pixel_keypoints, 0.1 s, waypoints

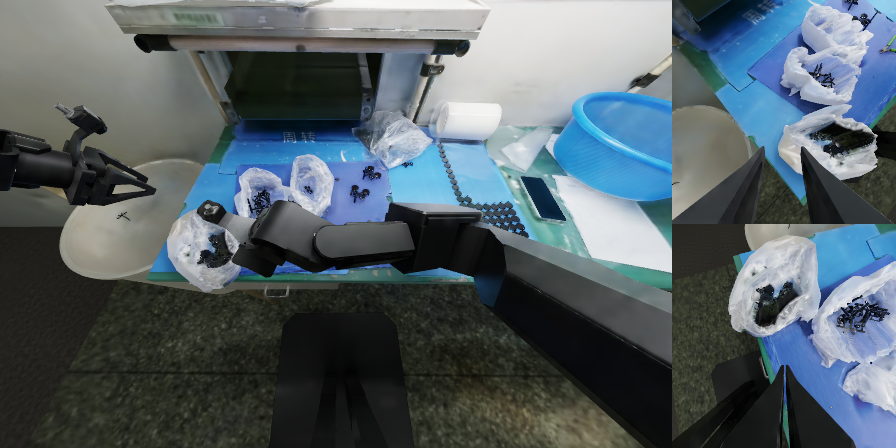R -163 51 384, -55 25 80, 32 -82 47, 2. L -389 -80 380, 39 4 92, 72 60 -33, 40. Base. Camera 463, 0 -49 -87

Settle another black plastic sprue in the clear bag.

R434560520415575511423557518 L199412500316455497304429503 B500500500
